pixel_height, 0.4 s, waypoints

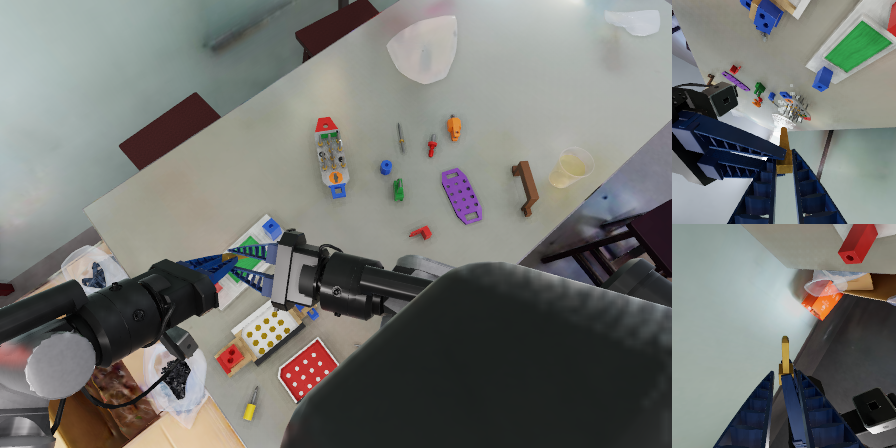R -159 660 195, -94 18 28, -15 50 -85, 22. L -171 663 196, 55 61 56, -83 40 38, 14. Camera 886, 0 93 36, 100 0 0

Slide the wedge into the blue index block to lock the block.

R259266233500500499499 L227260223500500500486
